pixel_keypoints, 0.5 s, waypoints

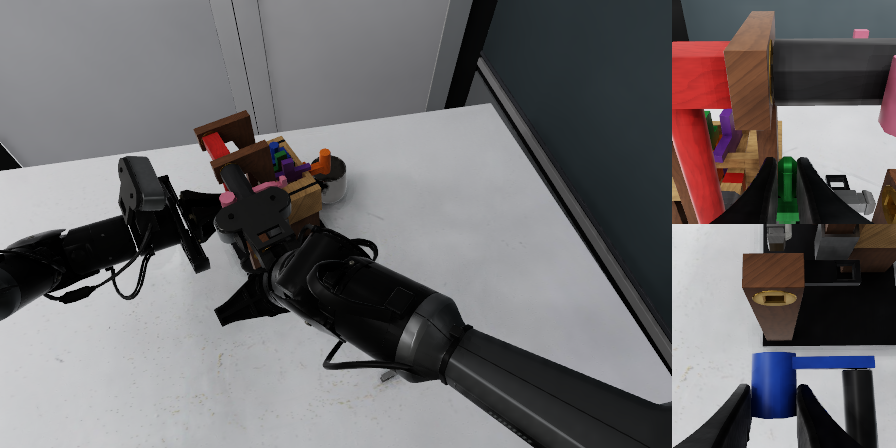R -71 73 517, -25 16 95, 86 -42 30, 21. L -147 -27 572, 85 -32 43, 52 70 -50, 10. Camera 646, 0 -58 -81

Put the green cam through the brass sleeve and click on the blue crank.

R459581500438591506452581494 L307521496400486500395472491
